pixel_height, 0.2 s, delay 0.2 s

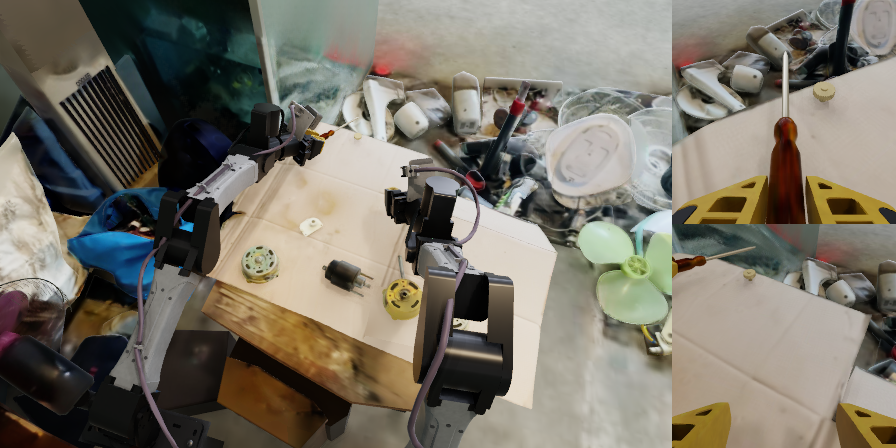R 152 701 525, -12 43 89, 99 0 14, 51. L -47 758 731, 69 41 60, 65 1 -76, 17. Camera 811, 0 85 53, 100 0 0

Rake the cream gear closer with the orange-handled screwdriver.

R405189110501498500499 L317136060502502498495
